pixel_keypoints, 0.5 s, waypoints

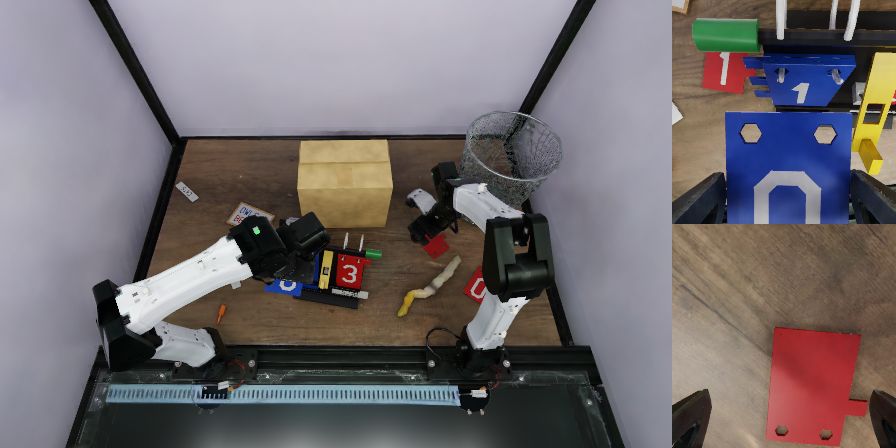R 252 17 1040, -14 38 92, 77 -55 34, 86. L -99 96 821, 4 21 98, 99 12 -7, 64. Camera 959, -1 -52 -86

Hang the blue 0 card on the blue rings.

R608482512580520514604494508 L451541517470555516453550513
